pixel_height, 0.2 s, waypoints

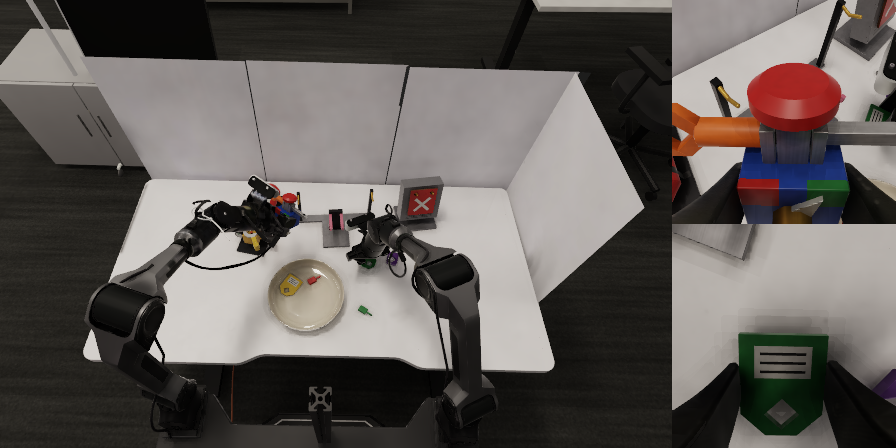R 100 994 552, -10 98 18, 92 2 40, 45. L -121 814 564, 54 68 50, 74 -10 -67, 48. Camera 1028, 1 83 55, 100 -1 0

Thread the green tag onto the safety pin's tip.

R351245114529538541494 L283218212499500501489
